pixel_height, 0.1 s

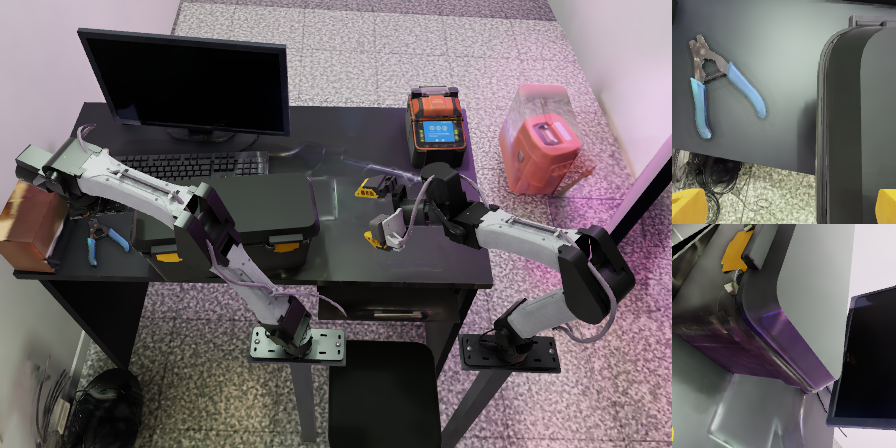R 64 929 675, -91 36 22, -23 -86 46, 93. L -467 901 681, -8 88 46, 99 0 17, 68. Camera 1143, 0 82 57, 100 0 0

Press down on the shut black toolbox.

R366215214500500500501 L111202239503504498526
